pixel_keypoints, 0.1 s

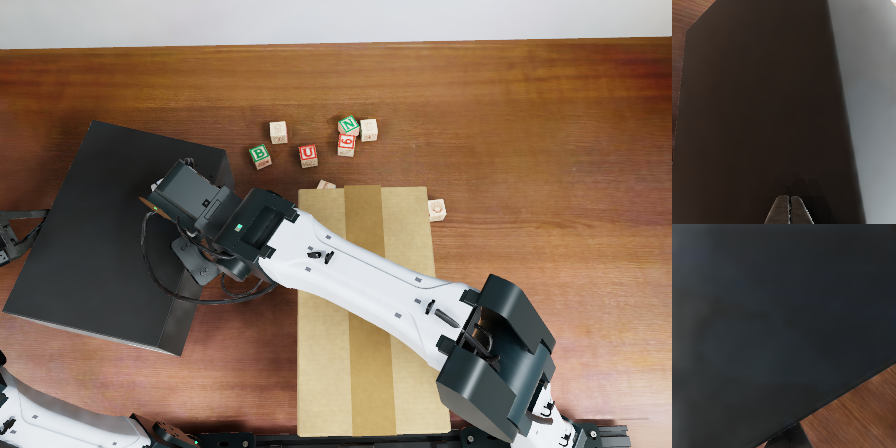R -188 32 674, -47 11 88, 69 -57 44, 0. L -413 -9 678, 62 -43 66, 71 -6 -70, 0. Camera 785, 0 -35 -94

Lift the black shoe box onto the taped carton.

R387511428347525426359513430 L133534469224469459221471461
